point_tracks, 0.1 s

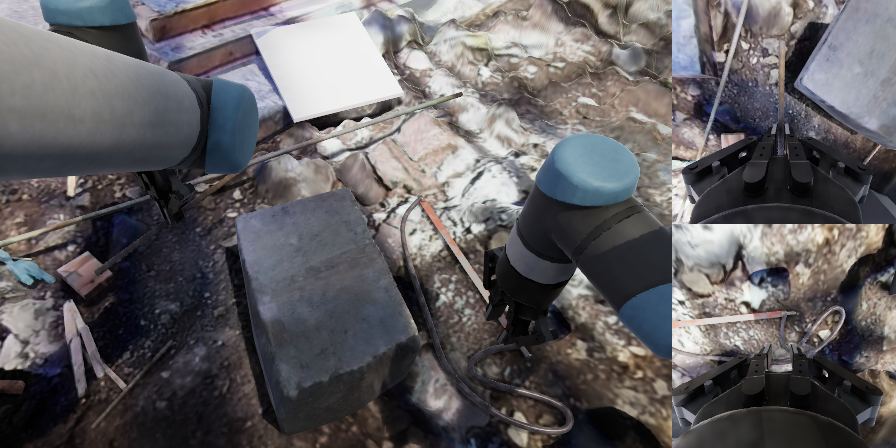R 216 127 697, -2 61 79, 31 76 -58, 28. L -220 -20 714, 4 64 76, 75 49 -45, 9. Camera 682, 0 -70 -72
0: (531.0, 272.3, 0.602)
1: (493.6, 306.7, 0.710)
2: (511.4, 338.5, 0.683)
10: (142.4, 140.3, 0.622)
11: (177.3, 214.4, 0.707)
12: (164.0, 204.2, 0.720)

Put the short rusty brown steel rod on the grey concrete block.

0: (526.8, 290.8, 0.625)
1: (490.6, 321.4, 0.734)
2: (508.5, 352.7, 0.706)
10: (208.1, 136.2, 0.605)
11: (234.8, 209.2, 0.694)
12: (222.3, 204.0, 0.701)
